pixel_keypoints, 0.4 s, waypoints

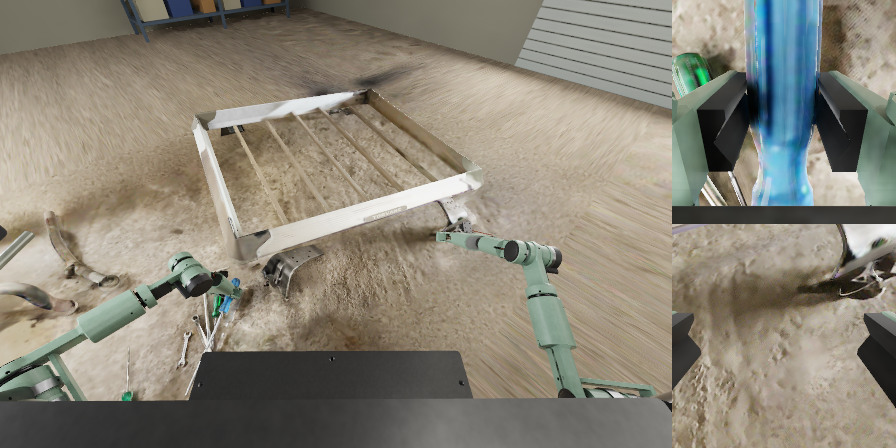R 411 41 972, -3 -7 100, 100 5 4, 75. L -371 250 958, 2 47 88, 99 10 -8, 31. Base. Camera 957, 1 -67 -74

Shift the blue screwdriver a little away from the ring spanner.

R632524500601516500627518500 L381591502401606502390604500 B500500500
